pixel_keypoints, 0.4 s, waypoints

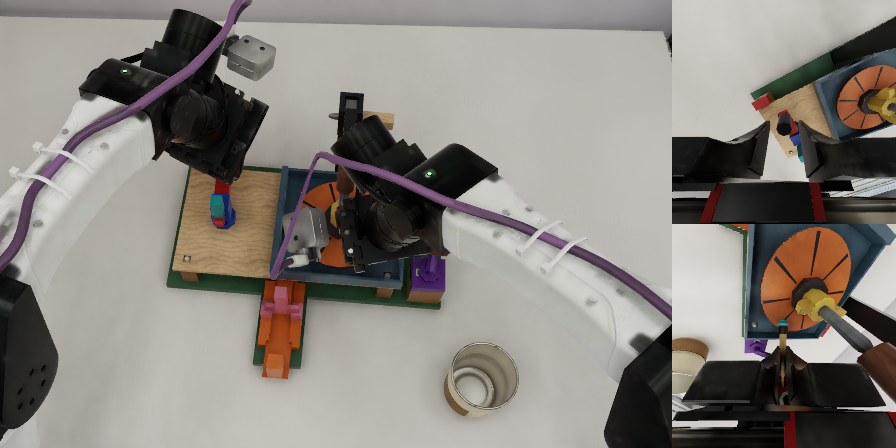R 76 11 838, -17 17 97, -19 -97 14, 9. L -143 -80 854, 20 0 98, 87 45 -18, 46. Camera 863, 4 -44 -90

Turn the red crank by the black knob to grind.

R592487500564525501561502499 L344389500392410505377398495
